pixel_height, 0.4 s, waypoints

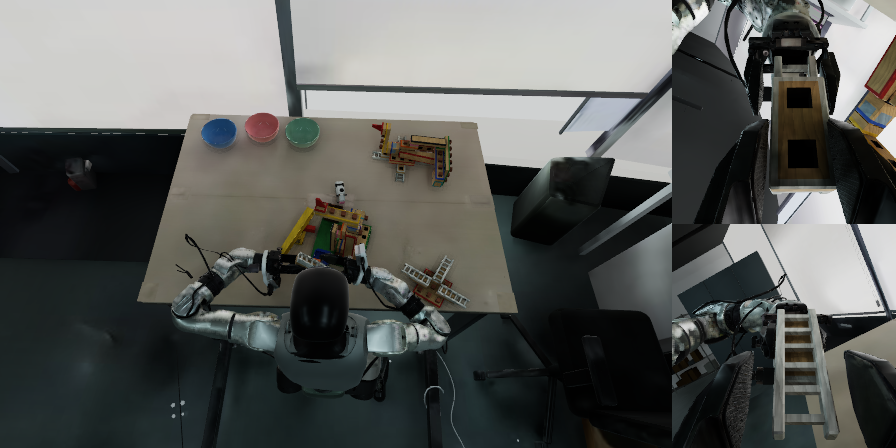R -16 925 381, -95 -28 16, 1 46 89, 51. L -69 932 382, 100 6 -5, 2 46 89, 31. Camera 1139, 2 88 48, 100 -2 0

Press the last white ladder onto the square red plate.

R311263216500500499502 L304265207500500500469
